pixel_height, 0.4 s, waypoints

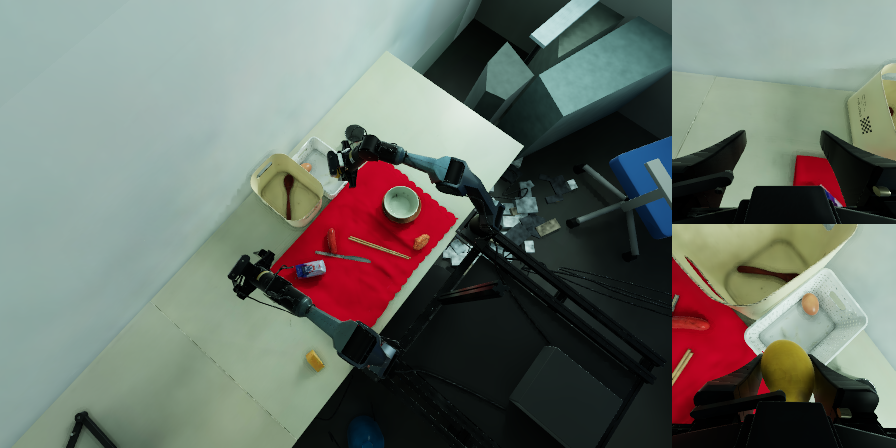R 24 1229 514, -38 92 5, -16 -12 98, 54. L -271 1175 159, -56 75 36, 54 0 84, 99. Camera 1376, 1 97 25, 100 -1 0

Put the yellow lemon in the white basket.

R325160090544465504460 L247269202500500500501
